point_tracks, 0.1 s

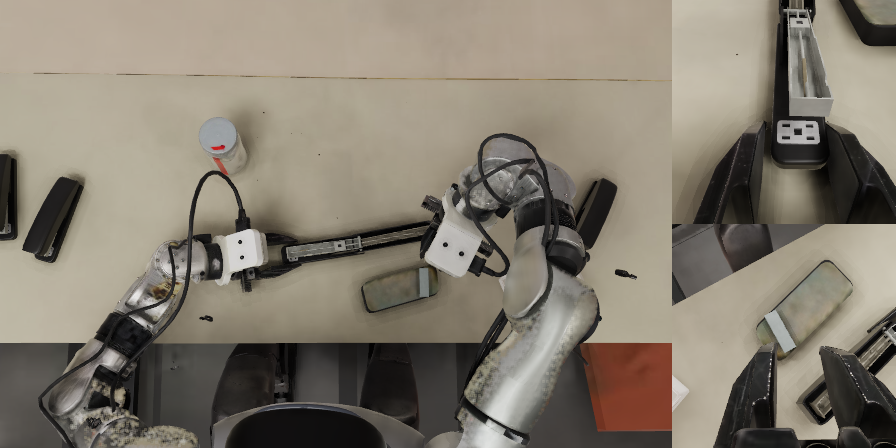R 128 43 762, -29 61 74, -88 -48 6, 24. L -63 44 849, 88 -6 48, 16 97 -16, 29. Camera 855, 3 -16 -99
0: (479.1, 196.8, 0.674)
1: (450.9, 265.5, 0.761)
2: (420.7, 249.0, 0.763)
10: (210.3, 262.8, 0.792)
11: (294.6, 271.7, 0.845)
12: (289.7, 238.2, 0.853)

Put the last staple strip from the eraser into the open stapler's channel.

0: (478.0, 197.2, 0.673)
1: (451.3, 266.1, 0.760)
2: (421.1, 250.8, 0.763)
10: (210.2, 262.9, 0.792)
11: (293.1, 261.8, 0.848)
12: (291.1, 248.1, 0.851)
